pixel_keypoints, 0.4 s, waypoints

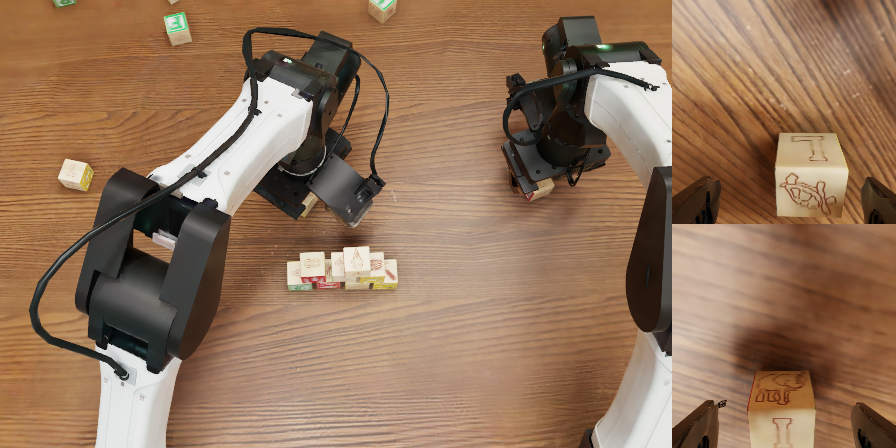R 263 -63 929, -1 33 94, 94 -32 12, 65. L -41 -47 922, 1 32 95, -58 77 -26, 63. Camera 890, 0 -33 -94

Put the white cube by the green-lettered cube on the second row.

R726376514672454511727425511 L463400514448495511483426512
